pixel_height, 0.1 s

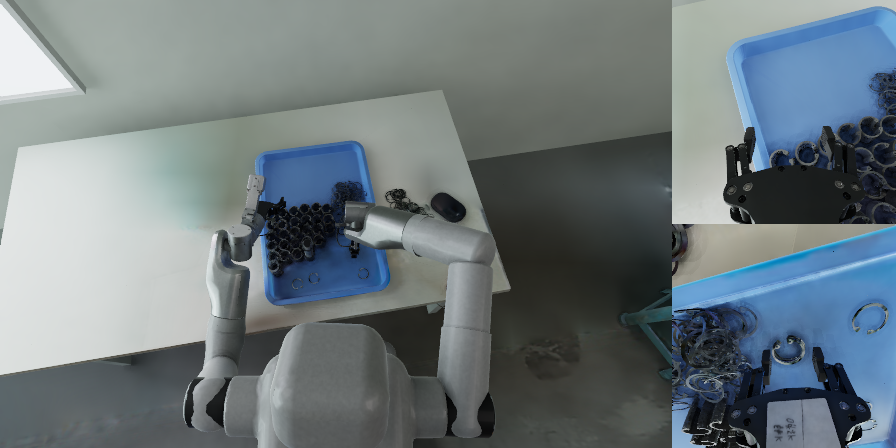R 51 1171 423, 0 100 0, -7 0 -100, 44. L -213 1080 545, 14 59 80, 99 -1 -17, 70. Camera 1199, -1 92 39, 100 1 0

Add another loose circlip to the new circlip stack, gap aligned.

R357251036500509500499
